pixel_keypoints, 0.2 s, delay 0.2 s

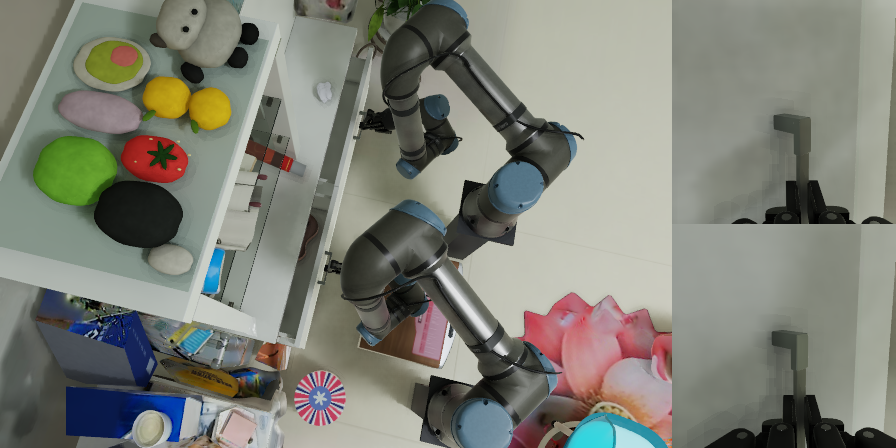R 96 -341 1621, -69 3 72, 69 34 64, 9. L -22 143 1486, -69 3 72, 69 34 64, 9. Camera 1658, 0 -27 -96

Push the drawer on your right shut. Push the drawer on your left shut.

R546341502518350504521354500 L511566502487566500483563504
